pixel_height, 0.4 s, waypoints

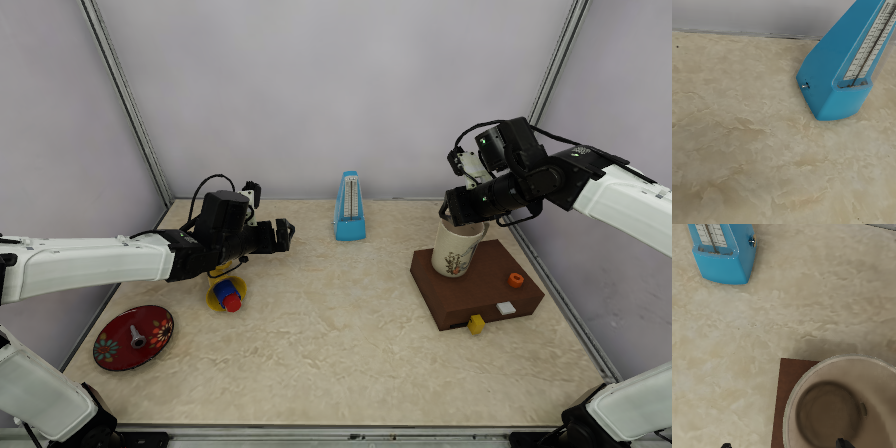R 237 395 515, -23 74 63, 95 3 31, 44. L -147 480 553, 34 47 81, 93 -27 -24, 94. Camera 659, 0 64 77, 100 0 0

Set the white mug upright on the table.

R442225211500500500499 L271231179
